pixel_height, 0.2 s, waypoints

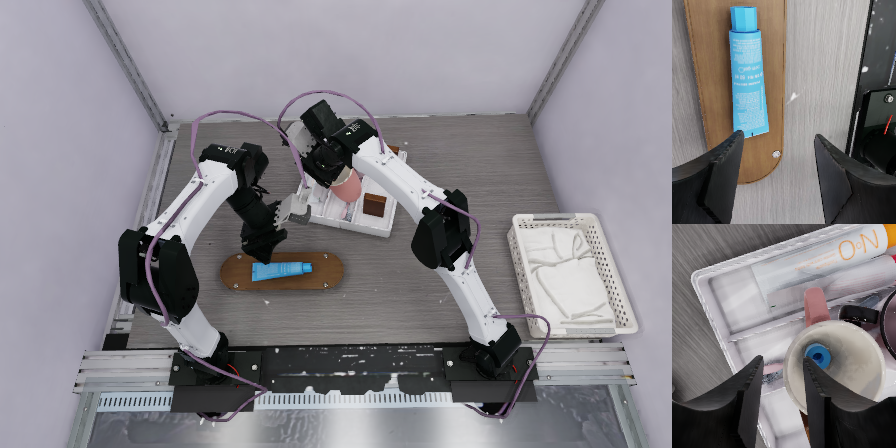R -53 822 604, -39 84 38, 52 -14 84, 27. L -168 812 396, 44 86 -27, 1 -31 -95, 52. Camera 960, -2 87 50, 100 3 0

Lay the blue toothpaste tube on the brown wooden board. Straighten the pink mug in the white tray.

R326183108497500492501 L270251149499500500501
